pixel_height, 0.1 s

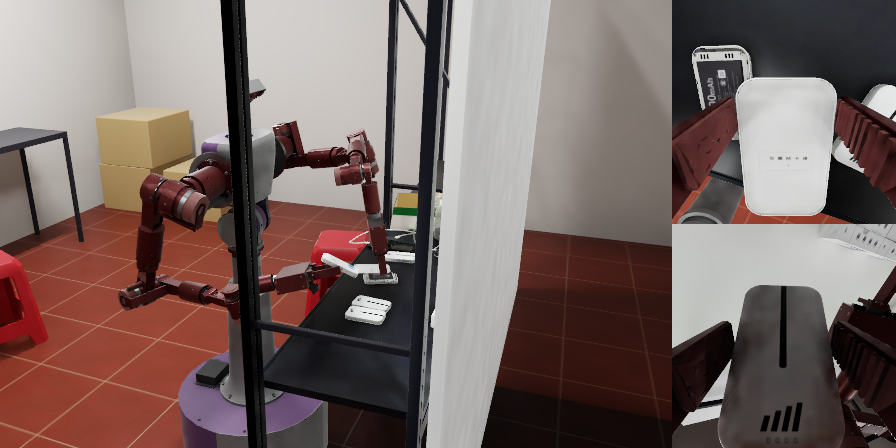R 2 663 1465, 97 -24 -1, 7 23 97, 63. L 139 732 1639, 17 99 2, 3 1 -100, 62. Camera 816, 0 34 94, 100 0 0

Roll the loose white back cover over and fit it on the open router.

R337268153500500500459 L388240156500518501494
